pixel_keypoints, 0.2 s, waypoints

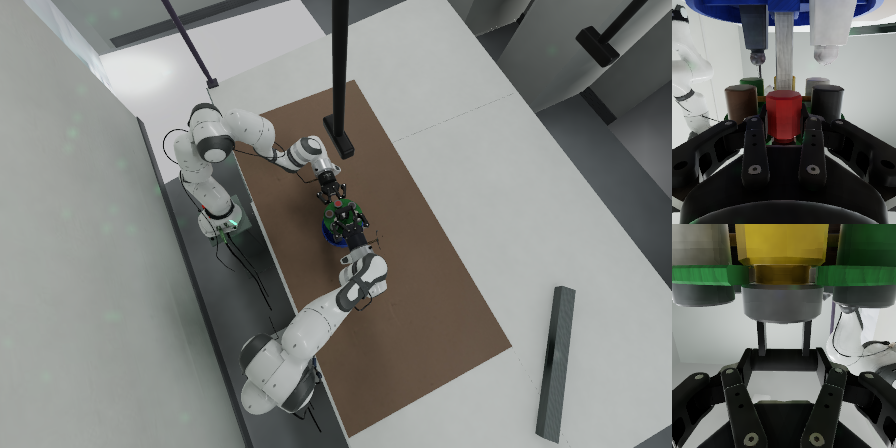R 30 -52 1219, -35 -89 30, -93 34 -10, 64. L 9 -72 1328, 35 90 -27, 94 -34 11, 35. Camera 1453, 0 -31 -95

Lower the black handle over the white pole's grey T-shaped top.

R519521504520474505495488503 L493439500504474498500476501
